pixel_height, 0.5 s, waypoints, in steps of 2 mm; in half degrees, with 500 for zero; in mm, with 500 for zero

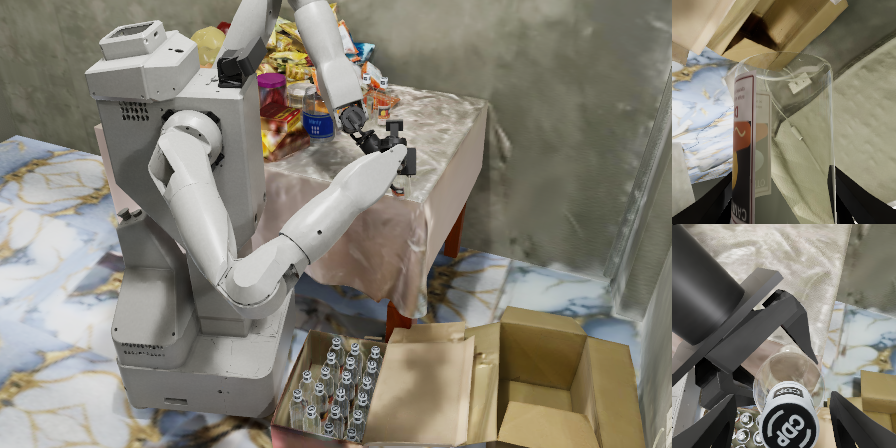R 158 769 1393, 14 59 80, 99 -8 -12, 57. L 175 839 1436, 64 67 -38, 75 -42 51, 54. Camera 1678, 0 56 83, 100 0 0

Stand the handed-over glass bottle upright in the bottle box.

R397163458500500497443 L401179422499500498459
